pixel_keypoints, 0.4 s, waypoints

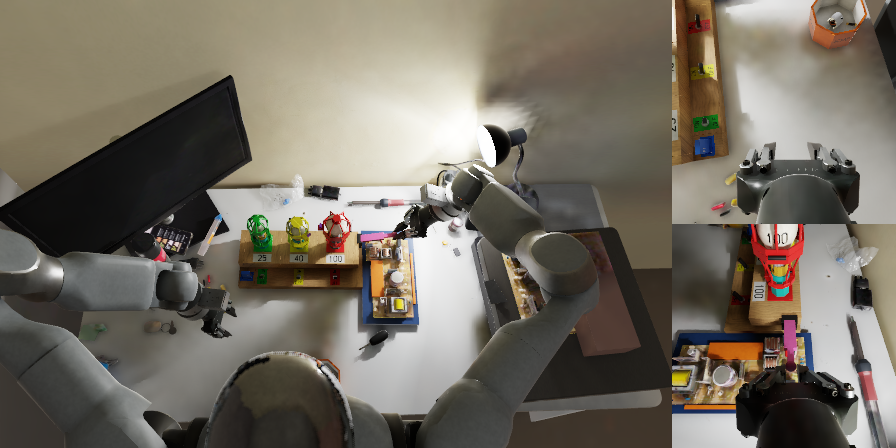R 161 31 1358, -53 38 76, 0 -89 45, 16. L -262 256 1246, 24 44 86, -16 90 -42, 47. Camera 1305, 2 -44 -90

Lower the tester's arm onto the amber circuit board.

R586497514557526516557516510 L376630500394668501400633499
